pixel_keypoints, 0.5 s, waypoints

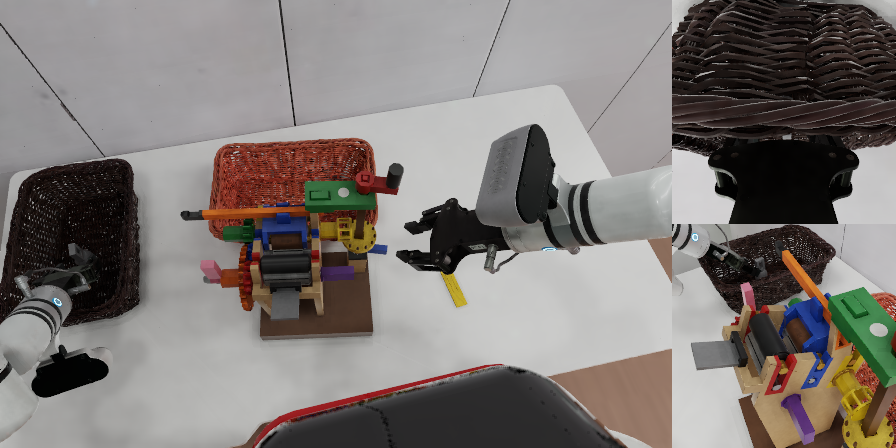R 98 22 575, -64 15 76, 31 -85 43, 35. L -432 72 764, -24 -29 93, -95 29 -15, 45. Camera 792, 0 -45 -89

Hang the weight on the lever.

R664506500572556498583496502 L229601573233563564268548561
